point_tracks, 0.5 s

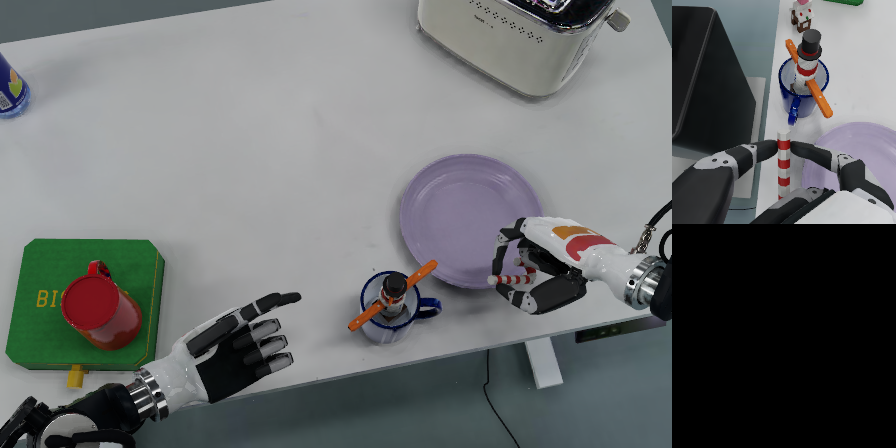R 181 65 821, -69 45 58, -26 -89 38, 9, tips -8 116 202, -9 149 204, -16 119 145, -37 124 145, -55 128 144. L -55 82 742, 75 -52 -41, 42 -9 90, 42, tips -16 113 185, -12 182 187, 1 134 131, 21 141 129, 39 150 128. Camera 948, 0 -37 -93
0: (589.5, 235.1, 0.752)
1: (500.0, 293.0, 0.816)
2: (491.3, 269.8, 0.827)
3: (-0.008, 0.116, 0.202)
4: (-0.009, 0.149, 0.204)
5: (-0.016, 0.119, 0.145)
6: (-0.037, 0.124, 0.145)
7: (-0.055, 0.128, 0.144)
10: (202.9, 356.8, 0.790)
11: (296.1, 298.5, 0.769)
12: (266.5, 309.9, 0.714)
13: (-0.016, 0.113, 0.185)
14: (-0.012, 0.182, 0.187)
15: (0.001, 0.134, 0.131)
16: (0.021, 0.141, 0.129)
17: (0.039, 0.150, 0.128)

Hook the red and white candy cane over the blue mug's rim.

0: (563.5, 223.7, 0.743)
1: (456.9, 272.3, 0.774)
2: (451.0, 254.9, 0.780)
10: (232.3, 369.2, 0.801)
11: (309.9, 295.3, 0.776)
12: (272.8, 296.8, 0.730)
